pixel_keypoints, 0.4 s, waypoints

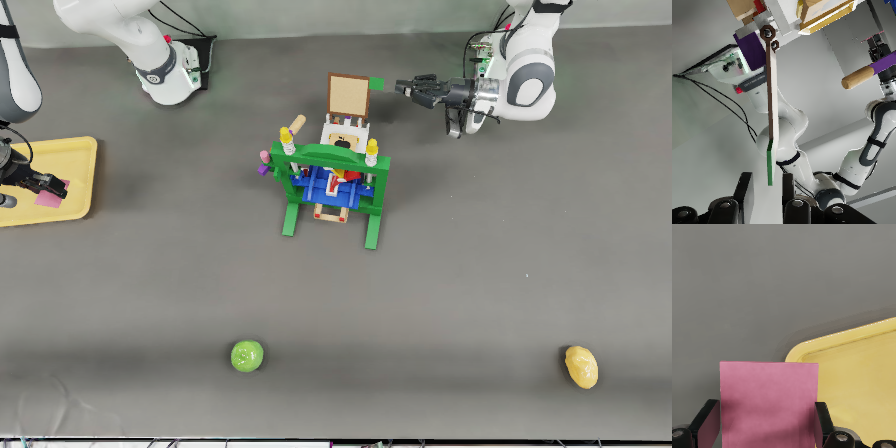R -692 -80 976, 2 32 95, -98 -17 8, 61. L 160 -340 996, -98 -15 10, -18 71 -68, 20. Camera 1061, -4 -32 -95

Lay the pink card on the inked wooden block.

R217436393265467410246471403 L613304500564302497565289502
